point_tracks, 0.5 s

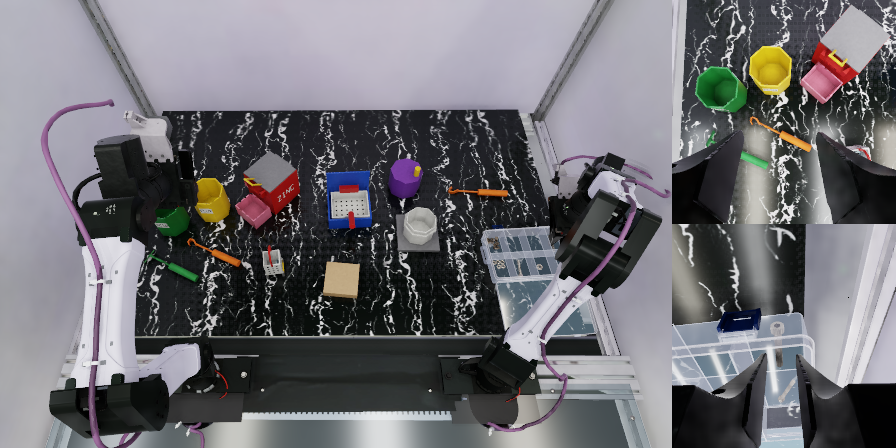R 547 40 1043, 2 34 94, 100 1 -3, 19. L -306 -74 816, 1 -41 91, 100 -1 -1, 61. Camera 952, -1 -51 -86
0: (582.3, 223.7, 0.931)
1: (548.8, 240.2, 1.044)
2: (564.9, 240.5, 1.043)
10: (152.5, 209.2, 0.706)
11: (198.6, 185.8, 0.815)
12: (157.0, 186.1, 0.816)

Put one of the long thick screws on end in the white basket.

0: (580.5, 225.7, 0.936)
1: (547.3, 242.1, 1.049)
2: (562.8, 242.4, 1.049)
10: (152.6, 209.3, 0.706)
11: (198.9, 185.9, 0.815)
12: (156.8, 186.2, 0.816)
